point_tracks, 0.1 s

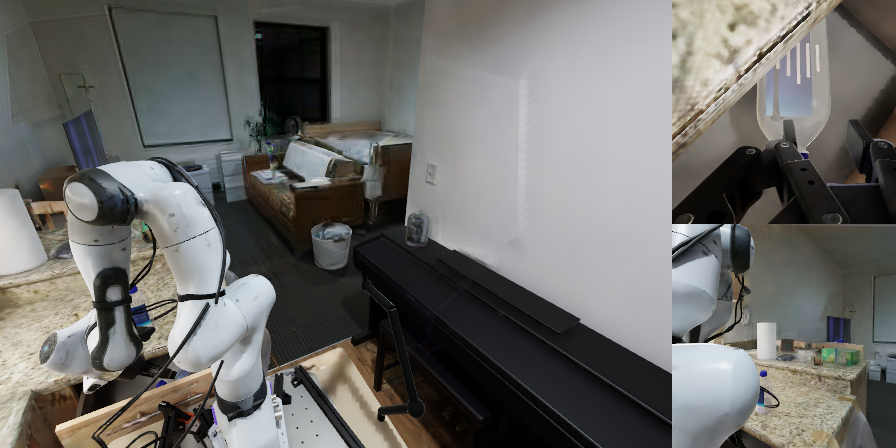R -525 465 962, 37 54 76, 91 -6 -41, 42. Camera 757, 0 -91 -41
0: (133.4, 366.5, 0.871)
1: (160.1, 372.4, 0.974)
2: (173.9, 375.2, 0.949)

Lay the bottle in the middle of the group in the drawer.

0: (127.5, 365.1, 0.855)
1: (155.2, 371.3, 0.959)
2: (169.2, 374.1, 0.934)
